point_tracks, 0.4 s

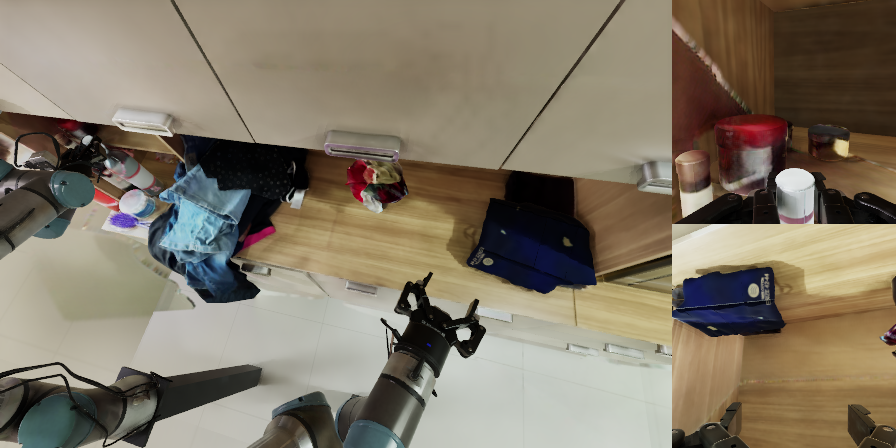R 223 122 546, 57 -60 56, -81 -49 31, 87. L -725 -245 844, -11 -82 56, 98 -17 -6, 30. Camera 876, -12 -39 -92
0: (427.2, 339.3, 0.480)
1: (479.0, 303.8, 0.530)
2: (426.6, 272.5, 0.563)
10: (75.5, 170.4, 0.777)
11: (99.5, 139.7, 0.842)
12: (83.7, 142.9, 0.845)

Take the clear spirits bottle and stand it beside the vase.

0: (427.2, 339.3, 0.480)
1: (479.0, 303.9, 0.530)
2: (426.5, 272.5, 0.563)
10: (76.6, 172.7, 0.756)
11: (99.4, 141.6, 0.821)
12: (90.3, 143.0, 0.824)
